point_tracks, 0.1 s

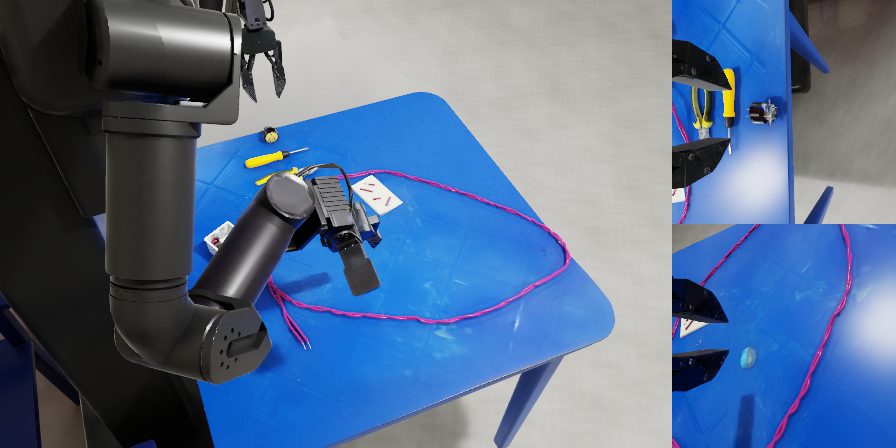R 50 39 1124, 23 24 94, -91 39 12, 29. L -169 -311 1436, 10 83 55, 95 -25 21, 52. Camera 1040, 0 -64 -77
0: (349.0, 229.9, 1.011)
1: (374.1, 239.7, 1.121)
2: (350.6, 249.7, 1.127)
10: (257.7, 46.3, 1.370)
11: (280.5, 92.5, 1.443)
12: (251.7, 98.6, 1.429)

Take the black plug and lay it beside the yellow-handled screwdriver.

0: (348.8, 229.9, 1.011)
1: (374.3, 239.7, 1.121)
2: (350.3, 249.9, 1.127)
10: (256.6, 43.5, 1.364)
11: (279.3, 90.3, 1.437)
12: (250.2, 96.2, 1.422)
